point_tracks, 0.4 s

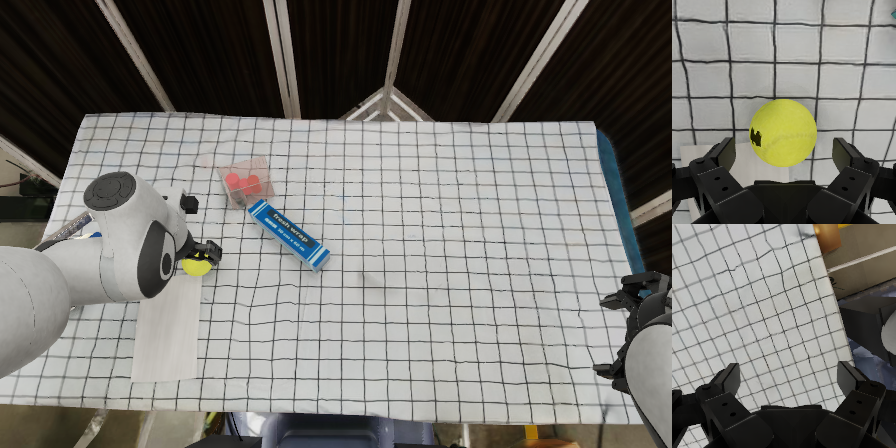R 371 155 523, -1 37 93, -34 87 -35, 85. L -307 80 817, 0 38 92, 100 0 0, 85. Camera 849, 0 -37 -93
0: (679.6, 325.8, 0.411)
1: (609.2, 300.5, 0.541)
2: (601.9, 374.9, 0.504)
10: (171.0, 242.0, 0.707)
11: (217.6, 261.0, 0.818)
12: (168.9, 261.0, 0.817)

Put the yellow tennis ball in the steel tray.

0: (679.7, 326.0, 0.411)
1: (609.3, 300.6, 0.541)
2: (602.0, 375.0, 0.504)
10: (175.9, 244.9, 0.730)
11: (220.5, 262.2, 0.842)
12: (173.1, 262.2, 0.841)
